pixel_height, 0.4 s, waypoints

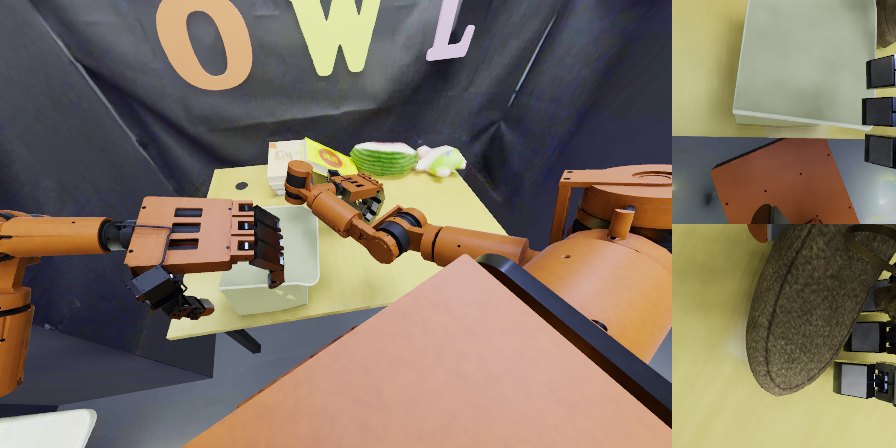R 38 659 631, -35 92 -19, -91 -28 30, 59, tips -130 -39 142, -175 -127 127, -146 -151 126, -109 -167 116. L -214 417 186, -35 93 -9, 45 25 86, 92, tips -132 48 137, -185 152 123, -159 181 122, -132 205 110. Base. Head -32 50. Camera 709, 0 77 64, 100 0 0

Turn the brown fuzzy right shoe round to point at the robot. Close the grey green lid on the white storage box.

R346208054500500500529t499499499i486489503m479483501r468473496 L225289293500500500499t500501500i500500500m500500500r501499500 B500500500 E501500
